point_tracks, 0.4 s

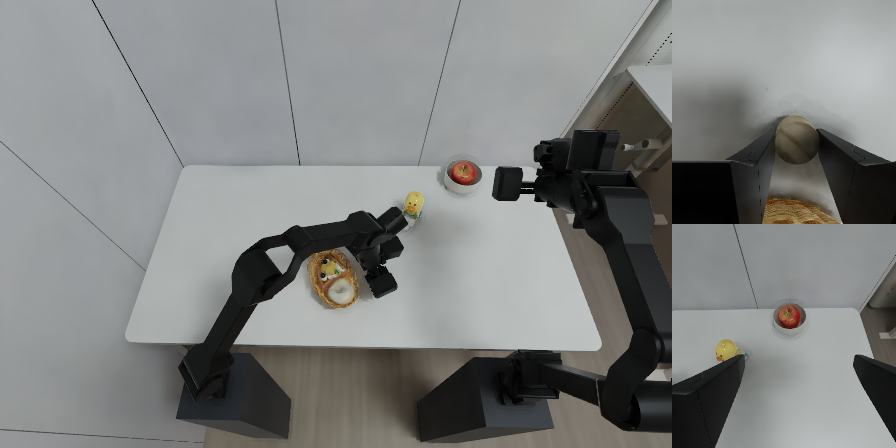R 389 -92 730, 1 -29 96, 100 2 -1, 82. L 98 128 962, 17 49 86, 38 77 -52, 26. Camera 908, -2 -55 -83
0: (561.9, 190.5, 0.615)
1: (502.0, 178.3, 0.731)
2: (552.1, 179.3, 0.730)
10: (368.2, 252.8, 0.859)
11: (376.2, 278.9, 0.950)
12: (368.8, 264.4, 0.974)

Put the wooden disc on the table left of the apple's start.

0: (561.9, 190.5, 0.616)
1: (501.9, 178.3, 0.731)
2: (552.4, 179.4, 0.730)
10: (389.3, 239.4, 0.843)
11: (393.5, 262.3, 0.941)
12: (389.6, 256.3, 0.951)
